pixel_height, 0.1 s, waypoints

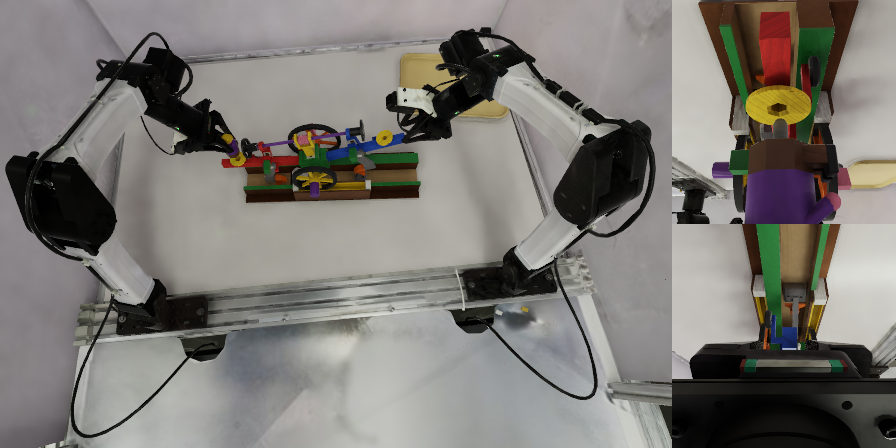R 145 693 481, -61 79 0, 2 2 -100, 39. L -250 706 464, 55 83 3, -2 -3 100, 29. Camera 885, -1 93 36, 100 2 0

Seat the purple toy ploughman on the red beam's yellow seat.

R412132197499500499501 L229143177498499500494
